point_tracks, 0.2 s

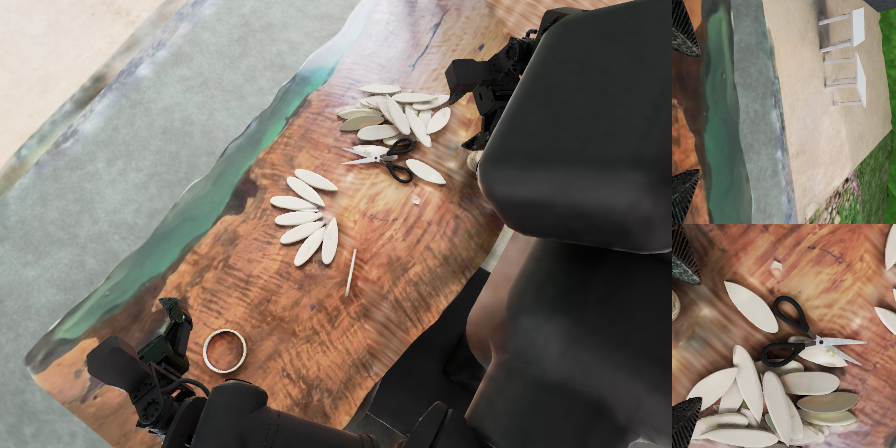R 249 -202 964, -31 30 90, -19 -95 25, 95. L -349 156 792, -53 -45 72, 75 -64 16, 95. Camera 985, 0 -27 -96
0: (487.4, 98.0, 0.856)
1: (460.0, 153.5, 0.950)
2: (446.4, 105.0, 0.979)
10: (152.6, 359.0, 0.706)
11: (162.6, 291.9, 0.802)
12: (108.5, 335.9, 0.783)

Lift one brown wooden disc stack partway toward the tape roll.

0: (504.7, 116.6, 0.857)
1: (484.0, 170.7, 0.954)
2: (465.5, 123.2, 0.983)
